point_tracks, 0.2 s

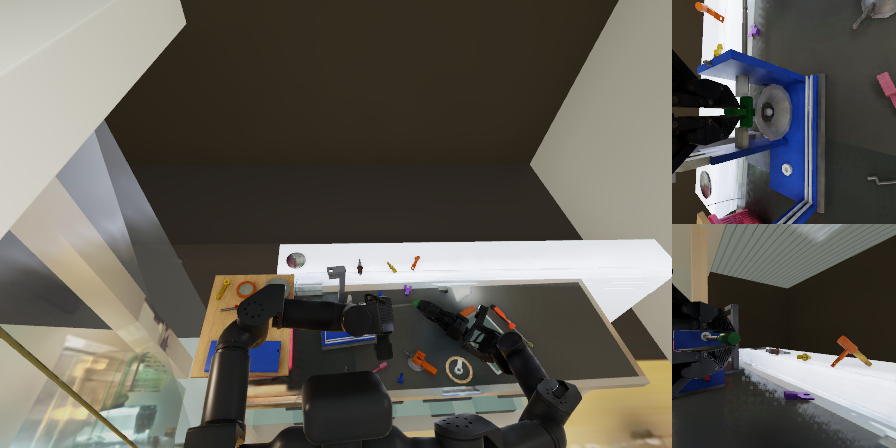R 308 293 1196, -80 -44 40, -2 69 73, 16. L 106 289 1149, -10 15 98, -99 9 -11, 8. Camera 1179, 2 -68 -73
0: (453.2, 324.5, 1.148)
1: (422.7, 303.2, 1.183)
2: (420.7, 308.3, 1.209)
10: (374.0, 311.4, 1.031)
11: (362.6, 308.2, 1.148)
12: (370.6, 307.2, 1.151)

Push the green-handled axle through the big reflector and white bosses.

0: (453.3, 324.5, 1.148)
1: (422.2, 304.3, 1.188)
2: (421.1, 307.1, 1.203)
10: (373.7, 310.0, 1.033)
11: (363.6, 306.9, 1.150)
12: (369.3, 306.2, 1.152)
